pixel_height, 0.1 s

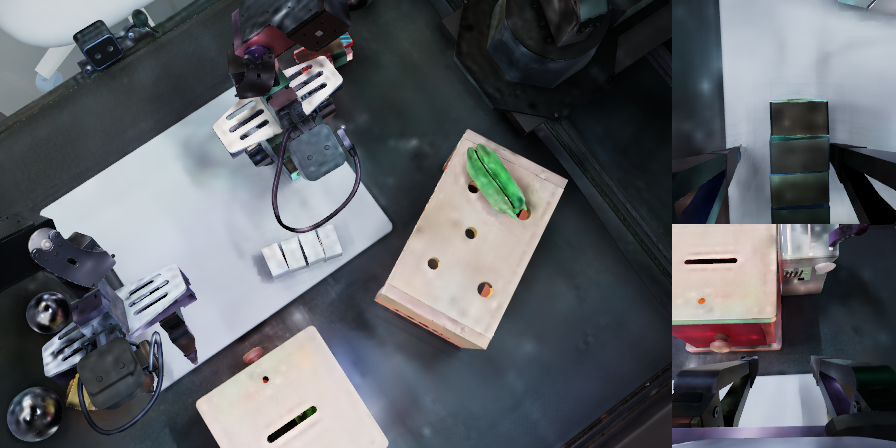R -172 692 -29, 35 77 -53, -85 1 -53, 47. L -50 767 248, 11 98 -18, -83 -1 -56, 61. Camera 794, 1 98 18, 100 -1 0

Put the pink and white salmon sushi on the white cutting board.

R170371101500500500501 L293142027500500499501
